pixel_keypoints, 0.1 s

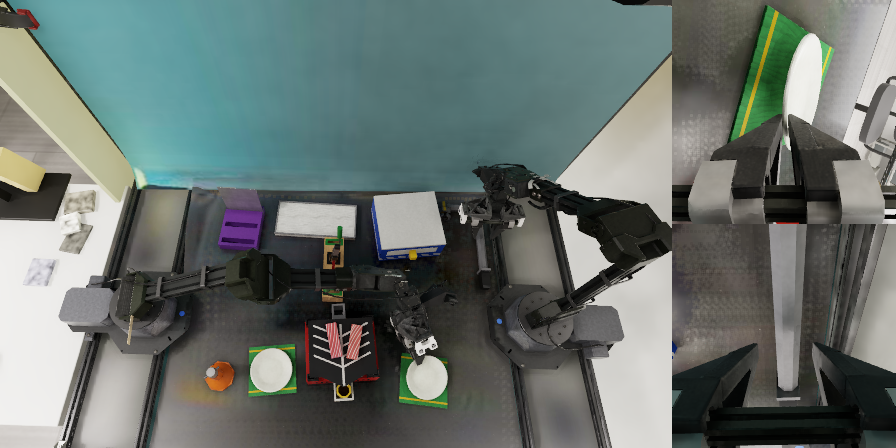R 393 27 1082, -1 65 76, 100 5 -3, 39. L 195 314 955, 29 92 27, 25 20 -95, 2. Camera 1034, 1 -44 -90

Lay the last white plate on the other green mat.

R661469500633514500658516500 L570639499583706501580701494
